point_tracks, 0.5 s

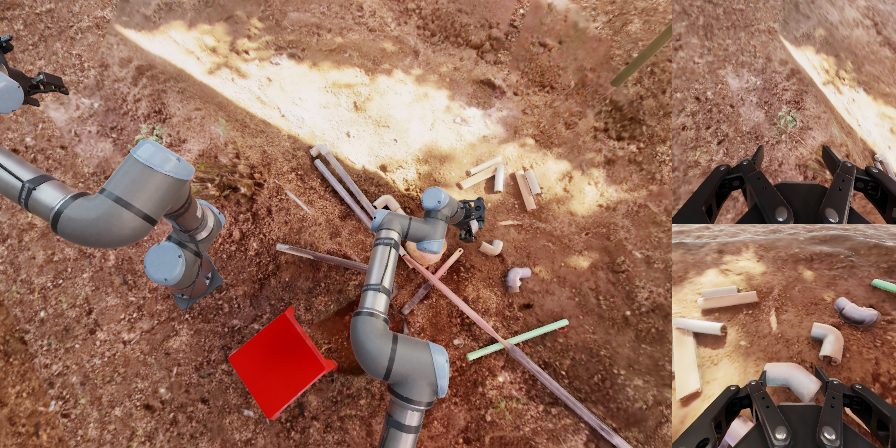R 485 11 1356, 64 28 72, -7 95 -31, 73. L -772 -345 1050, 8 -5 100, 95 -31 -9, 88. Camera 1320, 0 -31 -95
0: (459.8, 217.1, 1.270)
1: (473.2, 214.7, 1.370)
2: (474.2, 239.9, 1.341)
10: (13.1, 83.9, 0.930)
11: (70.6, 90.8, 1.045)
12: (36.1, 104.3, 1.055)

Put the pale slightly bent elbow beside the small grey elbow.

0: (459.2, 217.6, 1.274)
1: (472.5, 213.3, 1.377)
2: (473.7, 242.2, 1.343)
10: (13.1, 83.9, 0.930)
11: (70.7, 90.7, 1.045)
12: (36.1, 104.3, 1.055)
